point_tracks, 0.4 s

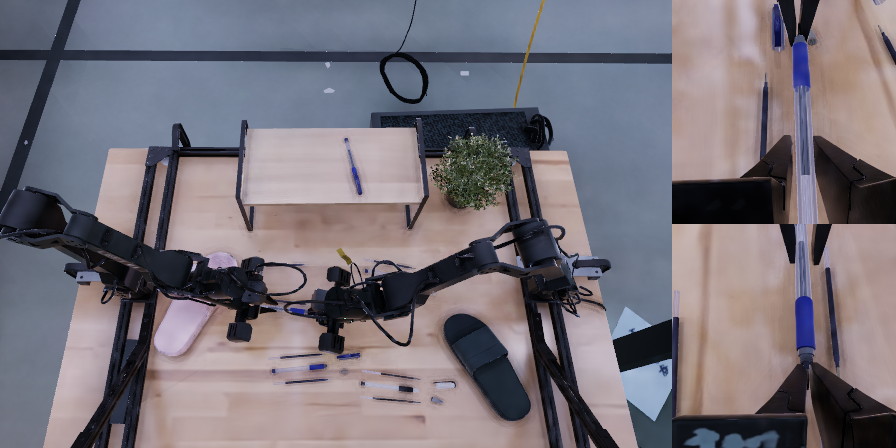R -51 194 1020, -71 22 67, 11 -91 40, 1. L -139 182 1017, 67 36 64, -11 91 -40, 9. Camera 1051, 1 -41 -91
0: (353.0, 307.5, 0.939)
1: (312.2, 317.5, 1.016)
2: (313.4, 308.0, 1.025)
10: (226.7, 292.5, 0.940)
11: (271.1, 314.1, 1.012)
12: (273.3, 300.9, 1.023)

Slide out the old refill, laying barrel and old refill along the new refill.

0: (357.4, 308.1, 0.940)
1: (316.3, 317.8, 1.017)
2: (317.5, 308.7, 1.025)
10: (222.6, 291.9, 0.941)
11: (267.4, 311.5, 1.014)
12: (269.0, 302.5, 1.022)
